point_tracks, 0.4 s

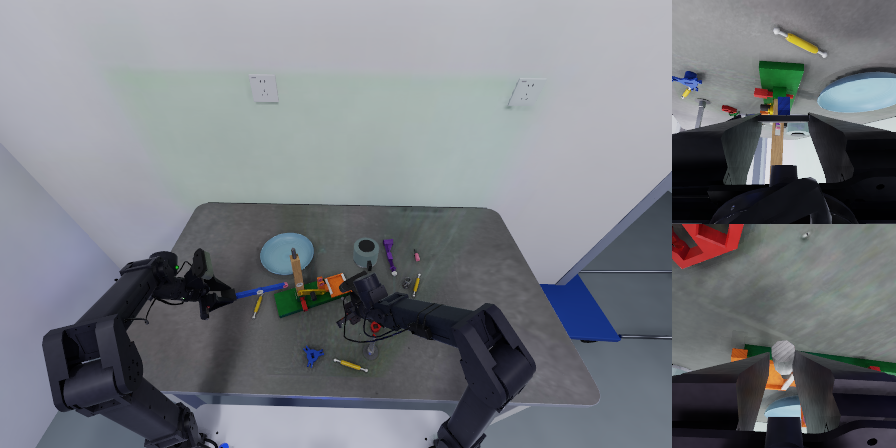R 50 260 857, -33 25 91, -82 40 -41, 17. L -306 202 785, 68 28 68, -41 -63 66, 40. Camera 849, 0 -70 -71
0: (369.2, 308.6, 0.747)
1: (356.8, 304.5, 0.864)
2: (347.4, 310.7, 0.849)
10: (184.4, 289.8, 0.704)
11: (227.1, 286.7, 0.805)
12: (230.2, 303.3, 0.766)

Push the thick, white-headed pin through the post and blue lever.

0: (369.1, 307.9, 0.745)
1: (354.5, 305.1, 0.858)
2: (349.3, 308.5, 0.850)
10: (187.4, 286.4, 0.700)
11: (231.9, 288.7, 0.786)
12: (232.7, 294.5, 0.772)
